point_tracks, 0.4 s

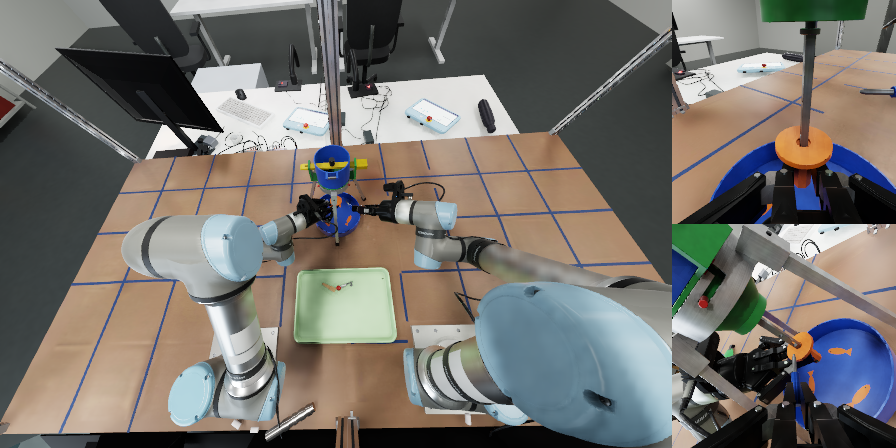R 75 -59 719, -76 -12 64, 65 -9 75, 8. L -3 -86 817, 76 -40 51, 61 71 -35, 18. Camera 813, -5 -41 -91
0: (384.5, 210.8, 0.642)
1: (353.4, 208.7, 0.709)
2: (357.6, 208.4, 0.730)
10: (312.6, 214.5, 0.755)
11: (338.0, 207.2, 0.810)
12: (332.7, 201.3, 0.824)

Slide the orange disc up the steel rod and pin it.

0: (384.5, 210.8, 0.642)
1: (354.0, 208.7, 0.712)
2: (357.0, 208.5, 0.727)
10: (312.3, 213.6, 0.746)
11: (336.7, 204.7, 0.805)
12: (333.8, 201.6, 0.812)
